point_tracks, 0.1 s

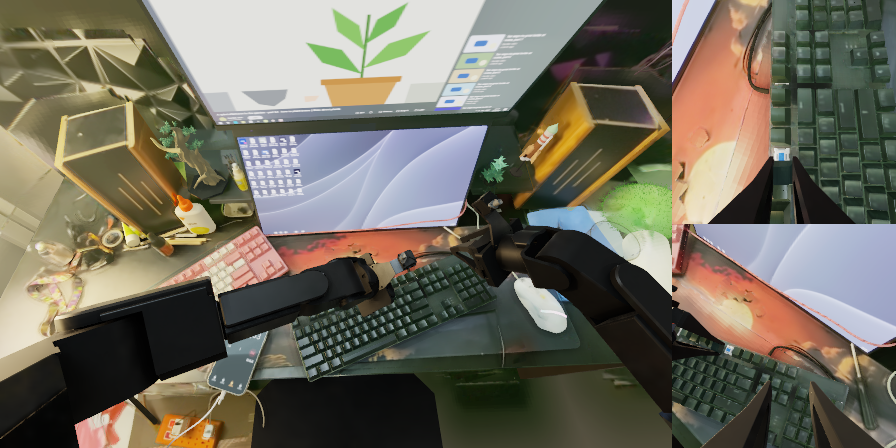R 230 41 547, -43 -4 90, 75 -57 33, 28. L 103 127 625, 54 19 82, 37 82 -43, 14. Base. Camera 655, -1 -51 -86
0: (527.6, 254.9, 0.439)
1: (453.4, 254.3, 0.539)
2: (469.5, 238.6, 0.555)
10: (357.5, 283.6, 0.526)
11: (388.8, 292.4, 0.617)
12: (381.7, 277.6, 0.632)
base: (0.000, 0.000, 0.000)

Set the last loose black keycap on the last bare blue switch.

0: (527.4, 254.9, 0.439)
1: (453.0, 254.5, 0.539)
2: (469.6, 238.3, 0.556)
10: (359.8, 283.7, 0.530)
11: (390.2, 292.1, 0.621)
12: (383.6, 278.3, 0.635)
